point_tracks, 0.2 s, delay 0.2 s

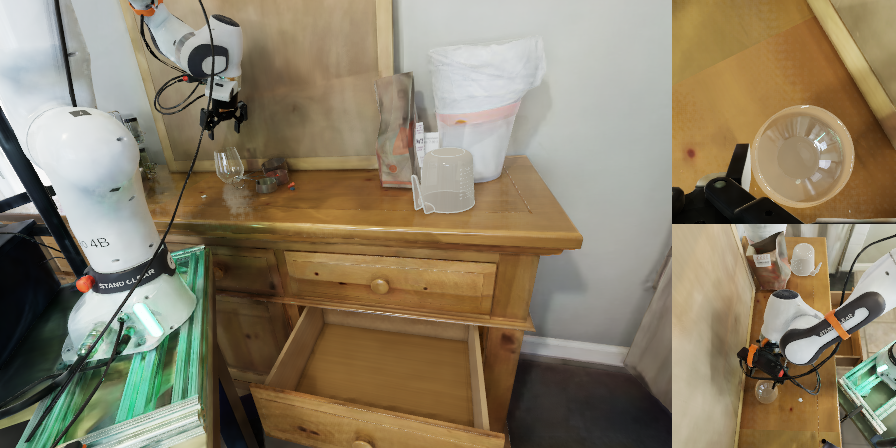R -362 -287 1060, -25 65 72, 70 -40 60, 87. Camera 349, -11 -88 -46
0: (224.5, 101.8, 0.974)
1: (208.9, 139.6, 1.028)
2: (238.8, 131.8, 1.092)

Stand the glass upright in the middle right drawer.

0: (222.9, 102.8, 0.975)
1: (207.6, 140.5, 1.030)
2: (237.4, 132.6, 1.094)
